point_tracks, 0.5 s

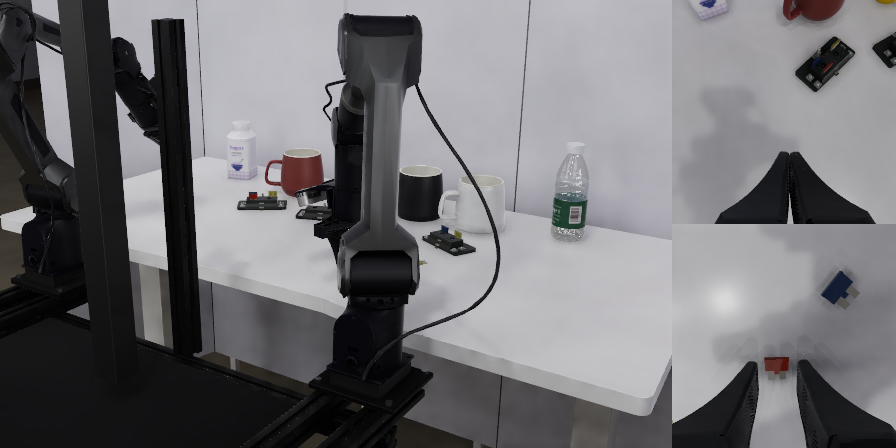R 23 60 1319, 0 94 33, 75 -22 62, 26. L -305 -143 1561, 37 67 65, 73 23 -65, 0. Camera 500, 0 -95 -32
0: (351.3, 189.7, 1.279)
1: (339.9, 265.0, 1.305)
2: (361.2, 258.0, 1.334)
10: (142.0, 100.0, 1.483)
11: (178.1, 149.4, 1.555)
12: (171.7, 147.6, 1.567)

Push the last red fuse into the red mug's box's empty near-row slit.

0: (351.5, 195.2, 1.283)
1: (339.9, 270.8, 1.305)
2: (361.8, 263.9, 1.335)
10: (141.9, 95.6, 1.480)
11: (179.4, 143.8, 1.553)
12: (173.0, 142.2, 1.566)
